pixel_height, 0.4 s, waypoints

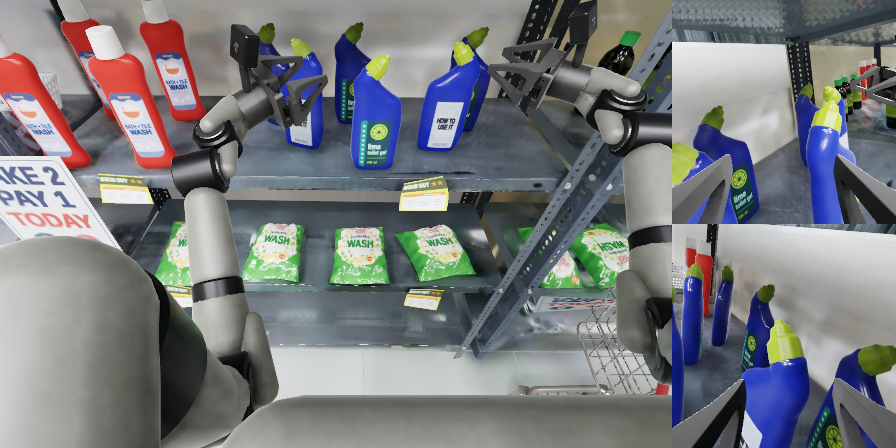R 292 214 610, -78 -5 63, 62 -24 75, 54. L -43 214 557, 78 -24 57, 62 15 -77, 64. Base. Camera 419, 0 71 70, 100 0 0

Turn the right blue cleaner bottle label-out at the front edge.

R502059208501495499500 L304073203499495500502 B500500500
